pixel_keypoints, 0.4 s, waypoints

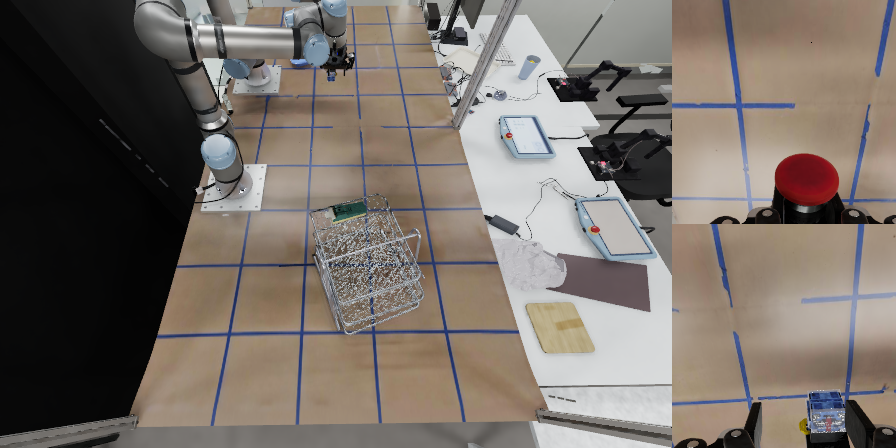R 2 -609 1149, 2 16 99, -100 -4 3, 60. L -21 -658 1224, 1 76 65, 100 -1 0, 29. Camera 1005, -1 -49 -87

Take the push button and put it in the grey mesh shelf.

R495238522503271521487272519 L494222500498272500492272500
